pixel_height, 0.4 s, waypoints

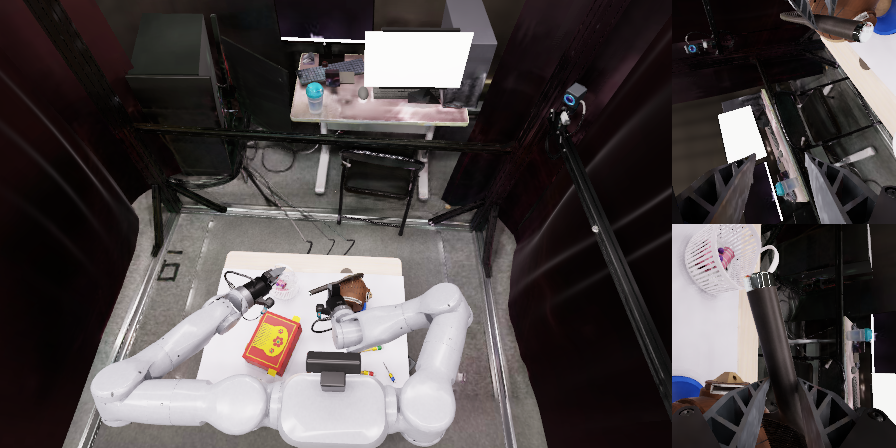R -35 1258 535, -27 49 83, 4 -86 51, 20. L -195 1140 549, 62 32 72, -36 93 -10, 36. Camera 1518, -1 84 54, 100 1 0

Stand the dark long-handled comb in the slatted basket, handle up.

R329291256499500500480 L281270378500500500499
